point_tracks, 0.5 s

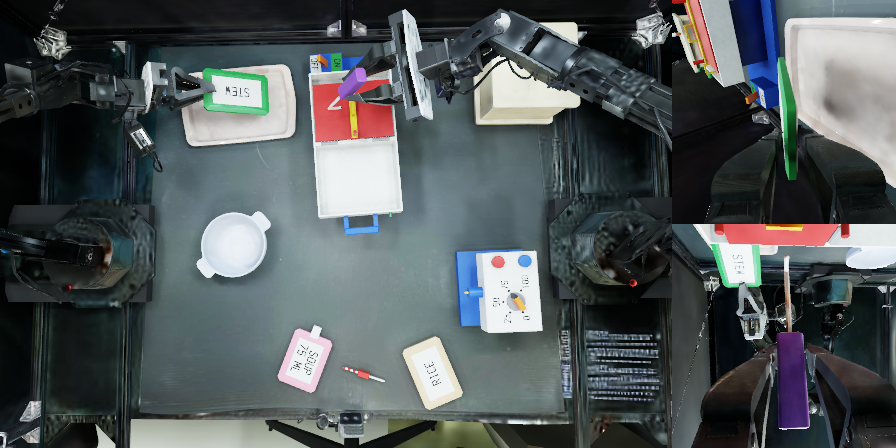R 25 -204 672, -84 17 52, 16 99 -6, 20. L -228 -238 795, 87 -5 48, -48 7 88, 9. Camera 871, -2 -7 -100
0: (427.8, 60.2, 0.610)
1: (350.5, 75.8, 0.673)
2: (354.7, 101.6, 0.671)
10: (134.9, 83.9, 0.737)
11: (206.5, 93.2, 0.808)
12: (210.2, 87.8, 0.783)

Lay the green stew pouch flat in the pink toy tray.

0: (427.6, 59.6, 0.612)
1: (351.6, 81.3, 0.675)
2: (353.7, 94.1, 0.673)
10: (133.7, 85.4, 0.741)
11: (205.5, 93.3, 0.808)
12: (208.0, 89.3, 0.791)
